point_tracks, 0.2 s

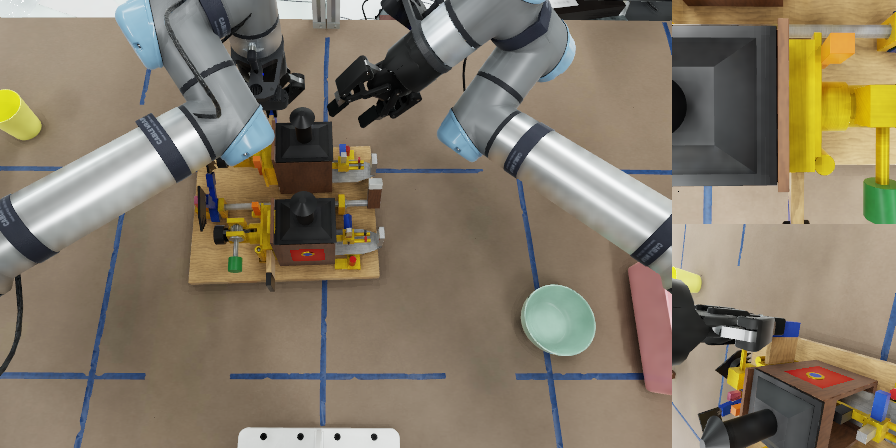R 18 -173 693, -68 41 60, 69 8 72, 71. L -117 -208 789, -2 33 94, -100 3 -3, 8. Camera 796, 1 -35 -94
0: (406.0, 69.2, 0.620)
1: (327.5, 108.1, 0.660)
2: (365.6, 123.0, 0.726)
10: (262.2, 65.3, 0.676)
11: (263.9, 110.0, 0.789)
12: (279.4, 109.6, 0.790)

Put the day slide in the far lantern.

0: (406.0, 69.1, 0.620)
1: (327.4, 108.0, 0.660)
2: (365.7, 123.1, 0.726)
10: (262.3, 67.1, 0.676)
11: (266.1, 111.6, 0.789)
12: (277.4, 111.4, 0.789)
